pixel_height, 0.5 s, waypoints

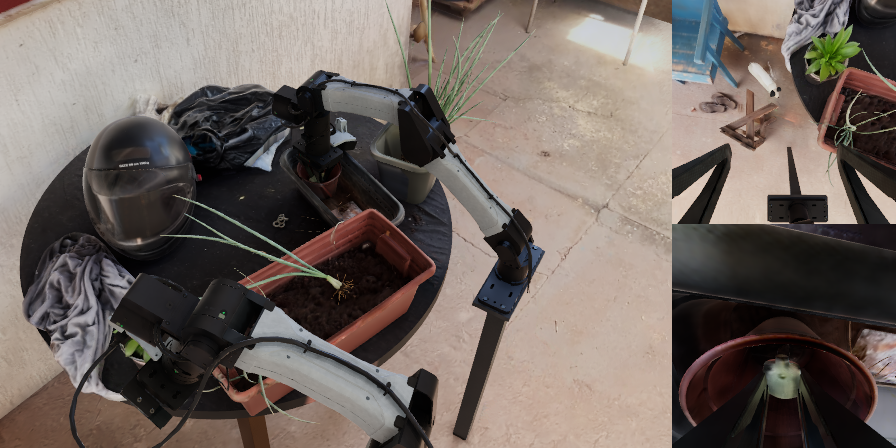R -44 1030 1106, -1 100 0, 70 0 -72, 29. L -224 780 443, -40 88 25, 53 1 85, 98. Camera 1090, 0 73 68, 100 0 0

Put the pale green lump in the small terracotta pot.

R319178055500500499515 L171377310500500500500
